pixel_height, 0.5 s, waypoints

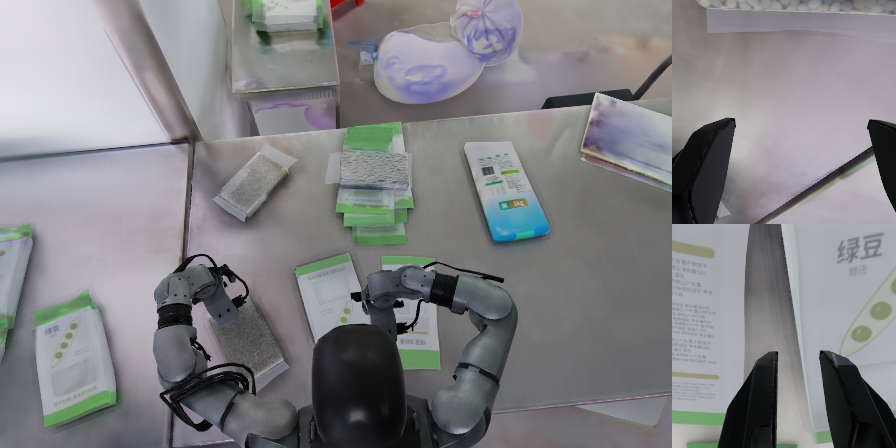R 60 922 267, -6 100 4, -99 -5 -10, 20. L -292 937 324, -7 96 25, -84 8 -53, 65. Camera 1001, -2 89 46, 100 2 0

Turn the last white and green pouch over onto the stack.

R437305051500515482501 L218287064500500500501
